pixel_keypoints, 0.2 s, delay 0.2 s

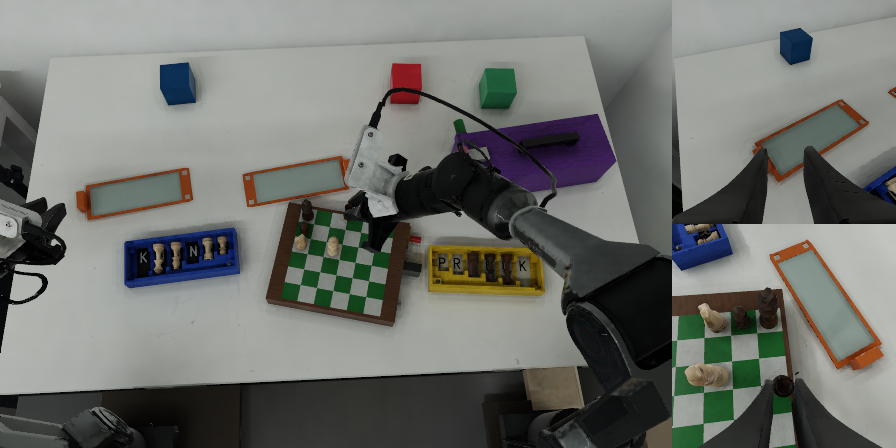R 29 -21 838, -55 10 83, 32 -90 31, 12. L -411 -20 802, 31 -58 75, 94 32 -13, 23. Camera 853, 0 -37 -93

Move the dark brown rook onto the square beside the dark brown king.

R554456503502488502505469498 L151559500228486499200471500
